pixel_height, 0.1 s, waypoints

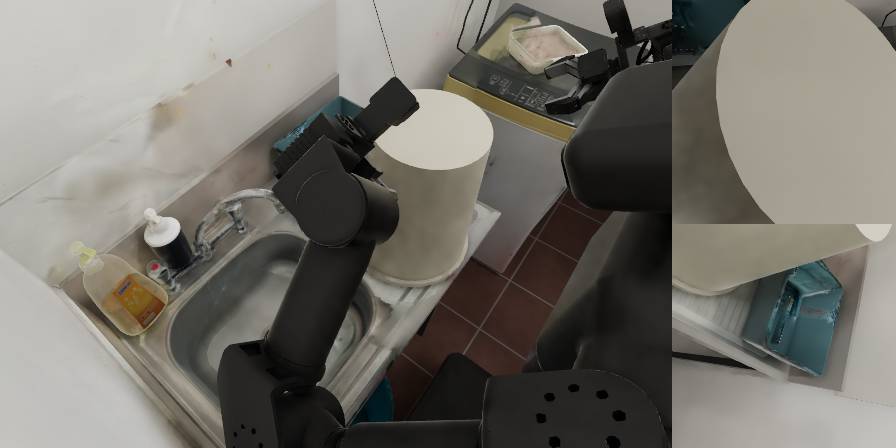R 412 512 694, -78 58 23, 27 -2 96, 107. L 55 495 462, 38 74 55, 60 26 -76, 107. Camera 933, 0 81 58, 100 1 0

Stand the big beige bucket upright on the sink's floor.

R528097418498486504500 L371171440501501501499
